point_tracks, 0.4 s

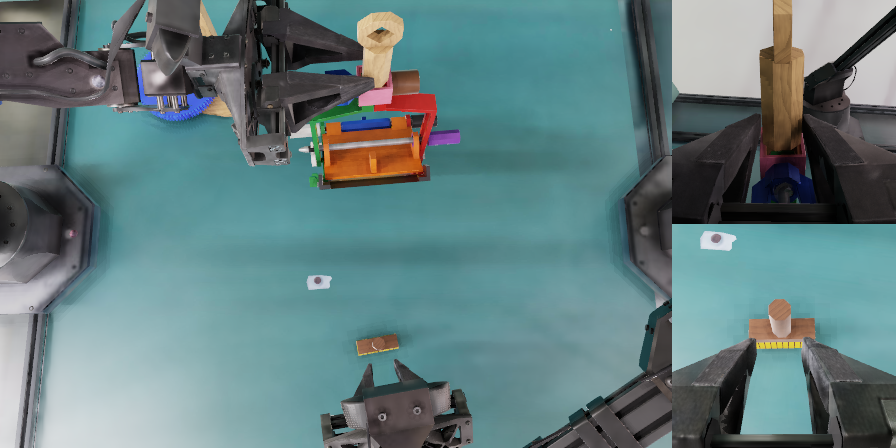R 56 170 671, -10 -53 84, 98 -18 0, 25. L 20 -132 492, 100 -4 -4, 3 96 -27, 21. Camera 792, -5 -22 -97
0: (405.2, 462.2, 0.570)
1: (365.2, 374.7, 0.670)
2: (403.6, 367.7, 0.671)
10: (219.9, 75.6, 0.497)
11: (361.1, 90.6, 0.486)
12: (359.3, 47.1, 0.497)

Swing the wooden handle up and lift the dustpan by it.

0: (405.2, 462.2, 0.570)
1: (364.9, 374.8, 0.671)
2: (403.9, 367.7, 0.671)
10: (219.8, 75.5, 0.497)
11: (360.6, 79.0, 0.489)
12: (359.7, 57.9, 0.494)
